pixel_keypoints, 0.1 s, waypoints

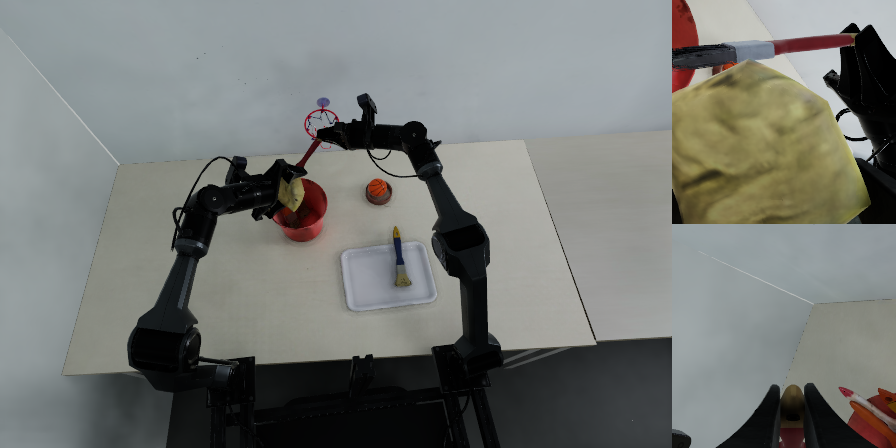R -30 -220 943, -92 -13 36, 36 7 93, 12. L -101 -86 873, 65 -22 73, 44 -68 -59, 85. Camera 1071, -2 -47 -88

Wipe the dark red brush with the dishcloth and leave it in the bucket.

R534372499486366506489369494 L437449530485413521470451519
